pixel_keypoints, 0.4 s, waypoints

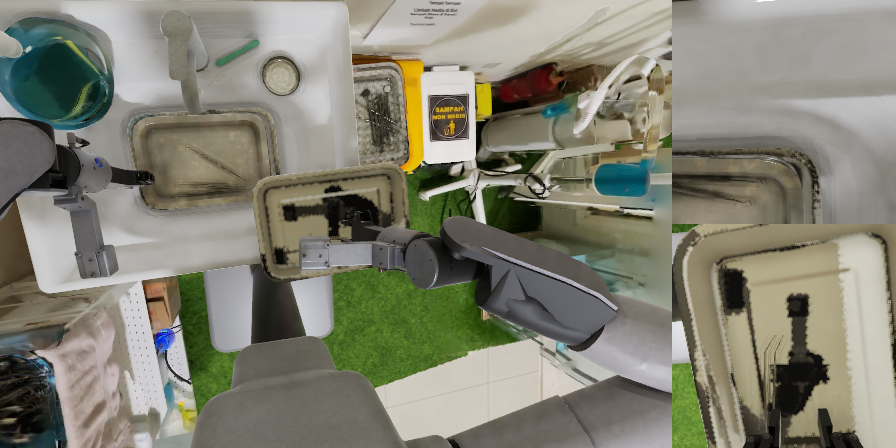R 22 15 649, -40 -11 91, 2 -99 -11, 28. L -373 -78 653, -10 -3 99, -99 10 -9, 29. Camera 738, 22 16 -96

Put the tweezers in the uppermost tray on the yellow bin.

R540548568519550567521510568 L266429500287440500318437500
